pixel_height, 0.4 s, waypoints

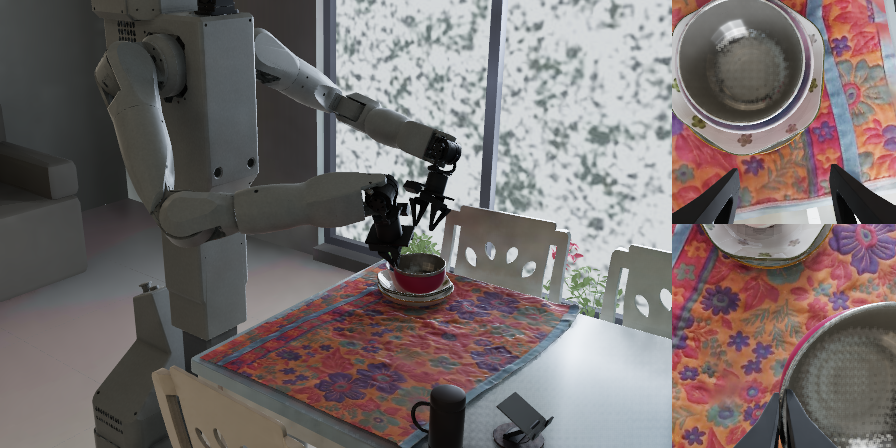R 140 715 1701, 19 92 35, 93 -6 -36, 5. L 242 739 2023, -29 91 -29, -66 3 75, 55. Base. Head 0 56. Camera 908, 0 34 94, 100 0 0

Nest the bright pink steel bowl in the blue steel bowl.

R391248181501487503495 L436217184500499500515 B500500500 E500501
